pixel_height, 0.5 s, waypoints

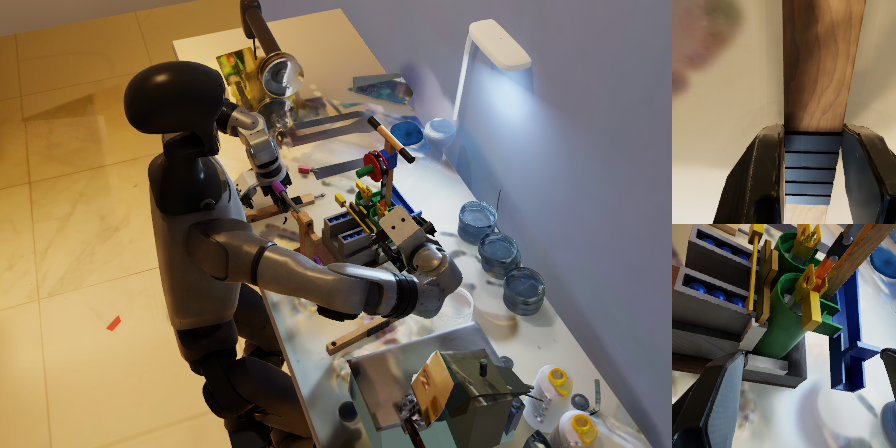R 112 869 757, -27 44 85, 77 -43 47, 59. L -111 1015 958, 18 98 6, -39 2 92, 22. Camera 1028, 0 75 67, 100 0 0

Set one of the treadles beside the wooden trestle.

R399232159500500500501 L305143128480488504478
